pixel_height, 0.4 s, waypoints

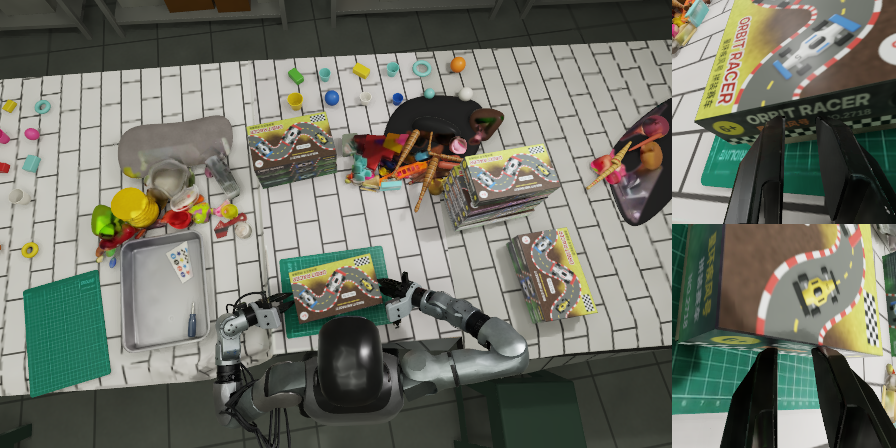R 130 1019 151, -75 55 36, -17 -70 69, 18. L -113 1023 112, 82 40 42, 23 43 -87, 17. Camera 1074, 1 95 30, 100 -1 0

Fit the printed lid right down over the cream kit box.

R377291032489495504499 L293302026492502497501
